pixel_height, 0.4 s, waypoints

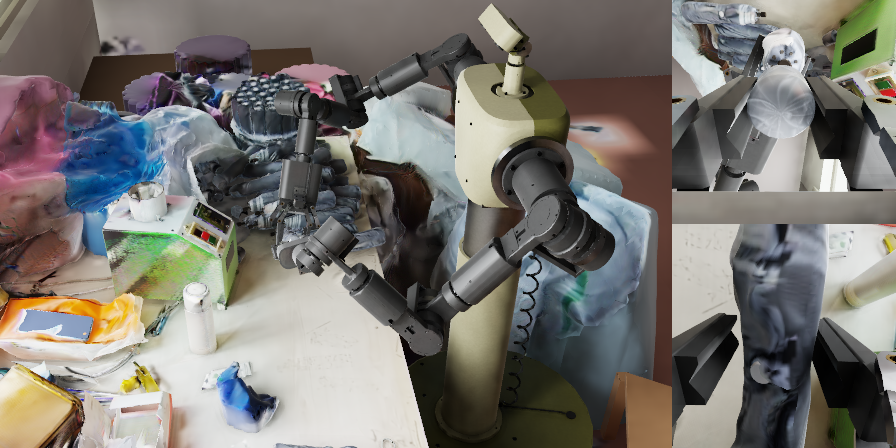R -108 1113 1543, -14 85 -51, -98 -20 -6, 48. L -94 1031 1429, -14 49 86, -95 17 -25, 31. Camera 1315, 0 56 83, 100 0 0

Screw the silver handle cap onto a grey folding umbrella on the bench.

R292243202500501500457 L295248262499499500469
